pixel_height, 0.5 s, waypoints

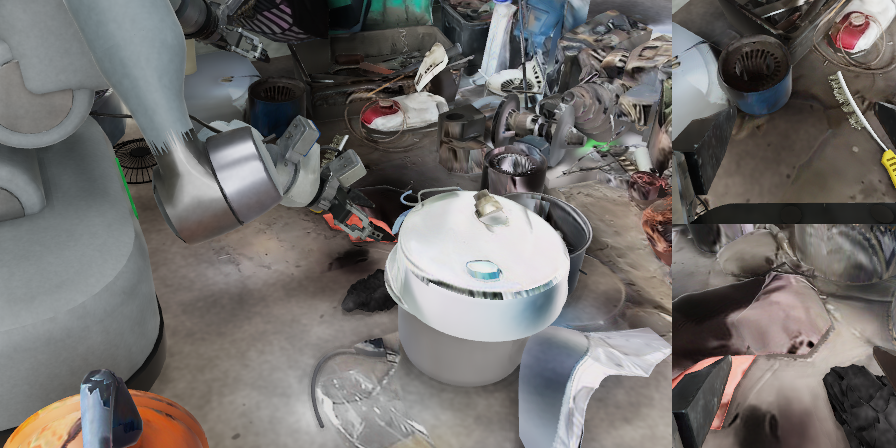R 76 809 1073, 75 61 26, 32 1 -95, 90. L -156 661 1378, 40 66 63, 84 0 -54, 86. Camera 904, 0 60 80, 100 0 0

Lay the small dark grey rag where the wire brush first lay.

R372256065500498497508 L249055243500500500501
